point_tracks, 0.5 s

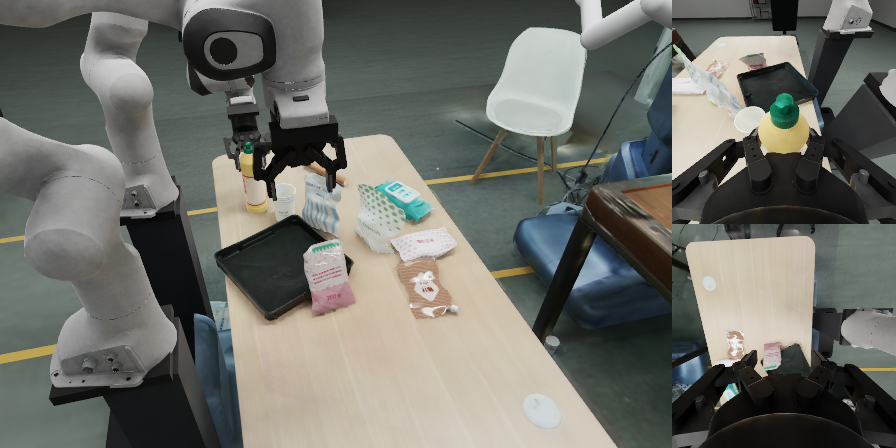R -56 -54 776, 2 78 63, -97 15 -17, 85. L -251 -174 1395, 19 97 -17, -97 15 -18, 61. Camera 909, 0 -77 -63
0: (297.0, 124.7, 0.700)
1: (333.0, 186.5, 0.784)
2: (270.1, 195.6, 0.767)
10: (245.0, 127.4, 1.415)
11: (237.4, 167.1, 1.388)
12: (264.9, 163.5, 1.403)

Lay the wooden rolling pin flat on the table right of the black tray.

10: (244.9, 127.4, 1.416)
11: (233.3, 167.6, 1.386)
12: (268.8, 162.9, 1.405)
